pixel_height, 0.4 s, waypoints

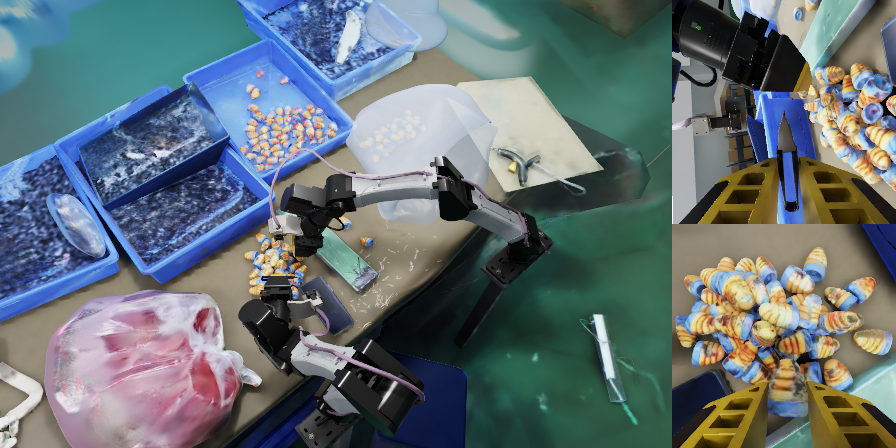R -97 1106 619, -44 89 -10, -16 3 99, 25. L -126 1049 497, 0 31 95, 4 95 -31, 13. Camera 1188, 0 85 53, 100 0 0

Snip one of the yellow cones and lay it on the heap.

R296246048502520496489 L281281138500500500497
